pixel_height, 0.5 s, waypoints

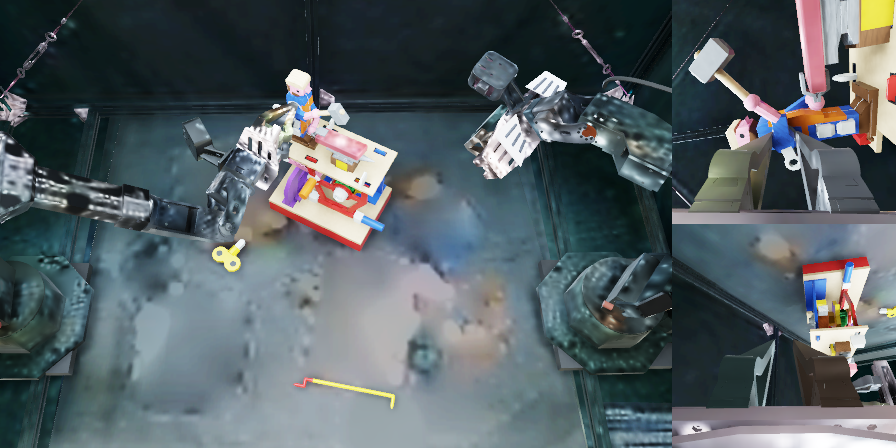R 209 730 508, -49 78 40, -62 1 -79, 17. L -62 720 550, 41 -2 91, -15 98 9, 20. Camera 961, 1 89 45, 100 -1 0

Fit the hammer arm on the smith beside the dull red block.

R474141231500500500499 L285121241520501531498
